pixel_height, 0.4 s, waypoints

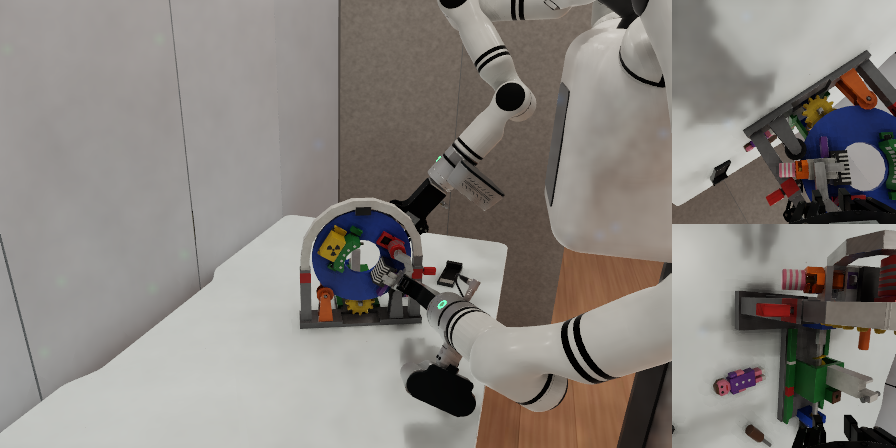R 103 393 929, -60 79 10, -80 -59 -11, 24. L 122 394 739, -19 21 96, -86 -51 -6, 20. Camera 515, 0 37 93, 100 0 0

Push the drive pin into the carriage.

R393240112475547501499 L413284121500500500499
